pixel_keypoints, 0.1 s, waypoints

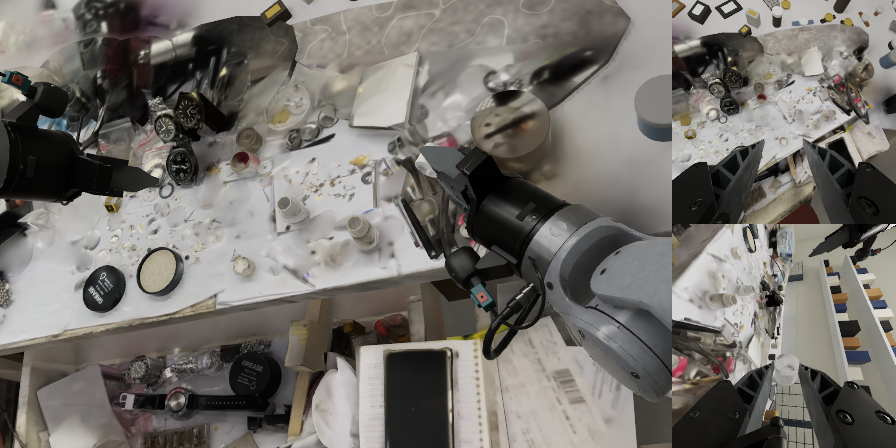R 91 -58 665, -55 -51 66, -43 -50 -75, 25. L -207 -42 732, 60 6 80, 78 19 -60, 43. Camera 725, -40 -36 -84

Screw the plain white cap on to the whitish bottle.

R607512559530423535503422545 L210346467335421465302404466
